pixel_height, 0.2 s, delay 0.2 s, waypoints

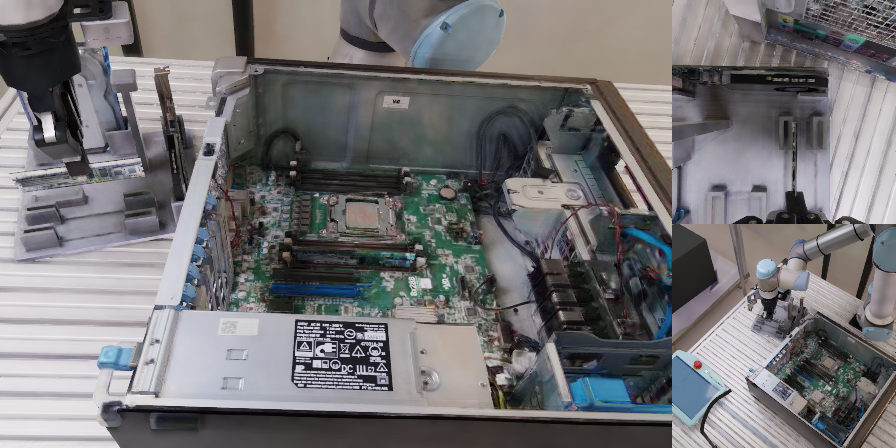R -259 381 440, 0 100 0, 29 0 -96, 3. Camera 472, 5 72 69, 100 -7 0

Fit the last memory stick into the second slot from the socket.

R078053231500500500497
